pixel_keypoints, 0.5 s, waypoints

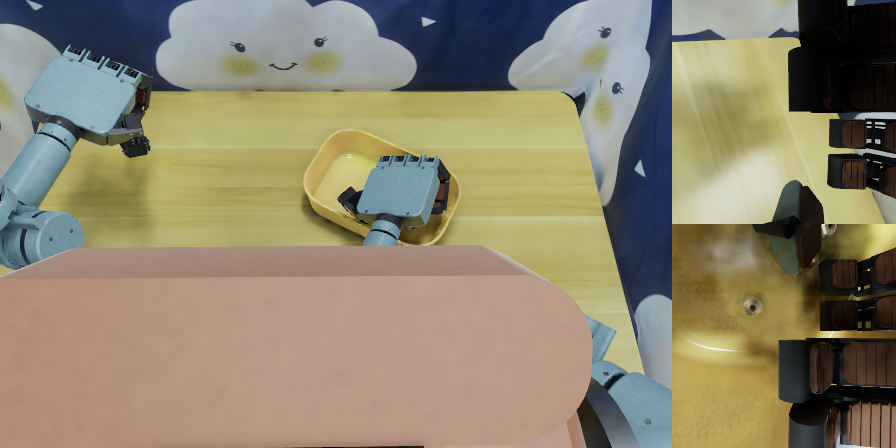R 116 -40 956, 31 46 83, -64 74 -17, 13, tips -70 -81 100, -70 -102 106, -48 -114 106, -14 -82 63, 5 -92 52. L -301 -146 825, -17 42 89, -10 -91 41, 21, tips -72 82 101, -70 109 105, -48 122 106, -12 82 60, 8 91 52. Camera 846, 1 -44 -90

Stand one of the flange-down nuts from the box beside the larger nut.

R551409502571458502562474503t501499498i500501499m504511492r500500499l500500501 L283273500298334501297373499t500501499i500499499m500499500r500501501l500500501
